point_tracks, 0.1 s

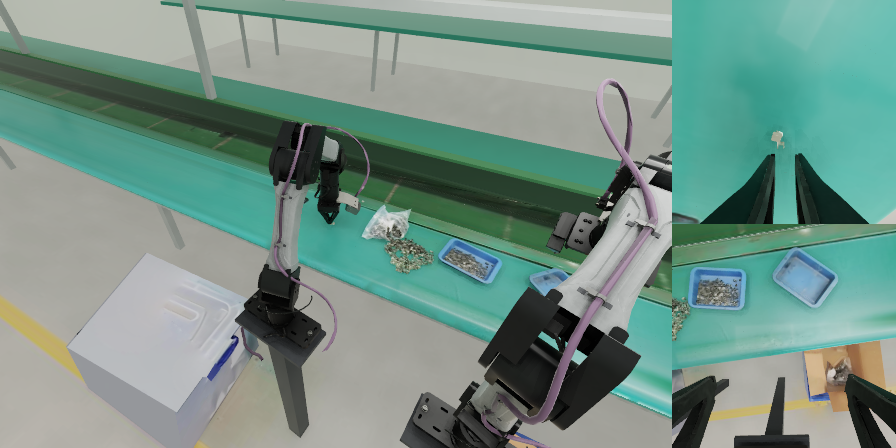R 439 61 579, 26 39 88, 81 41 -42, 90. L -21 -17 1084, -1 76 65, -9 65 -75, 14. Camera 736, 0 -75 -67
0: (621.6, 233.8, 0.473)
1: (552.9, 245.4, 0.602)
2: (623.8, 273.7, 0.556)
10: (329.5, 188.4, 1.006)
11: (329.2, 222.0, 1.072)
12: (330.3, 215.4, 1.097)

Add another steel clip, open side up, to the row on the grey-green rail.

0: (621.6, 233.8, 0.473)
1: (552.9, 245.4, 0.602)
2: (623.7, 273.7, 0.556)
10: (329.6, 191.8, 1.018)
11: (329.2, 224.8, 1.084)
12: (330.3, 218.3, 1.109)
